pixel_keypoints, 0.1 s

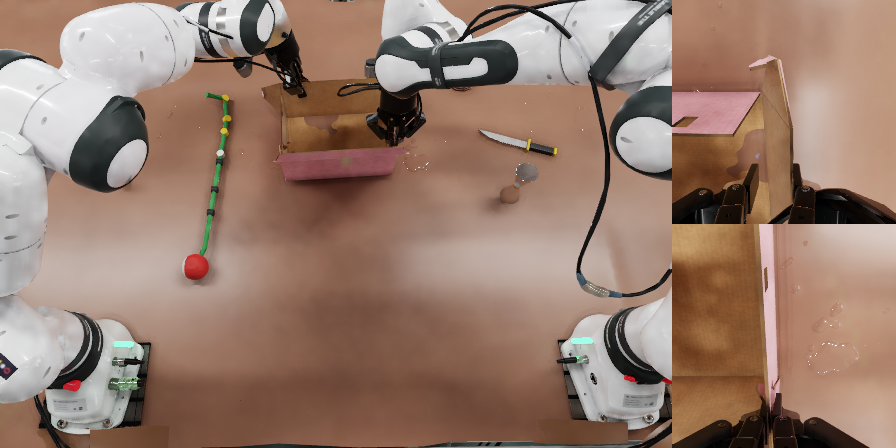R 130 -178 1077, 1 63 77, 100 -6 3, 6. L -83 -326 1136, 27 39 88, -4 -91 42, 32. Camera 1020, -1 -37 -93

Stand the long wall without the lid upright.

R564324503557390503565389502 L450264482463310482463320495
